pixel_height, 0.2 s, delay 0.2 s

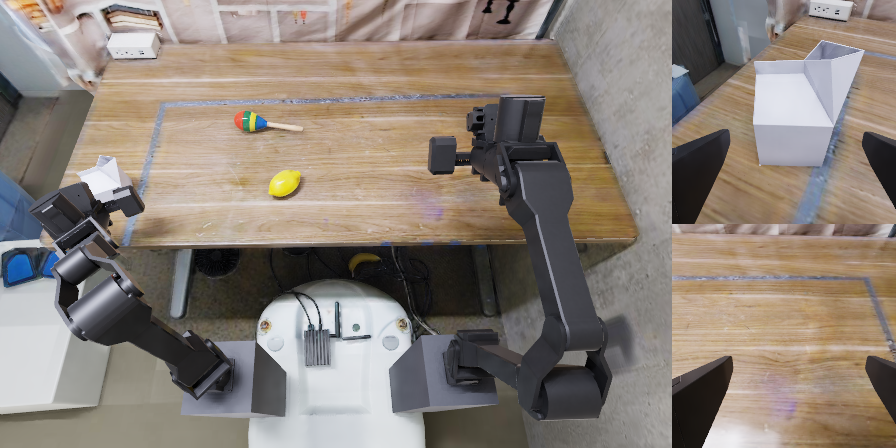R 251 563 457, 0 63 77, 100 -2 2, 86. L -536 737 451, -36 45 82, 91 -1 41, 86. Camera 848, 0 89 46, 100 0 0

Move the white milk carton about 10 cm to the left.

R471146285 L096196127500500500499
